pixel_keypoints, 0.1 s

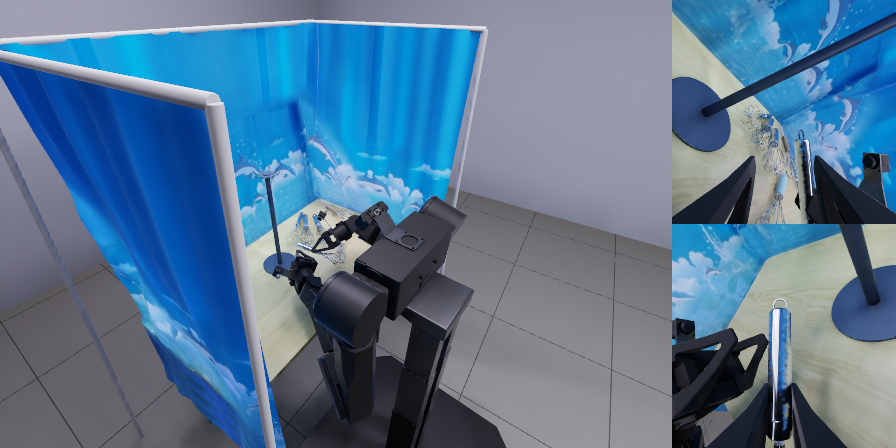R -75 93 1169, -83 55 -4, 0 8 100, 16. L -136 116 1129, -36 -53 77, 39 -83 -39, 45. Base. Camera 871, 0 -83 -56

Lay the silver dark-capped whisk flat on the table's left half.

R507511500479538507480538493 L471582497466536498459561501 B500500500
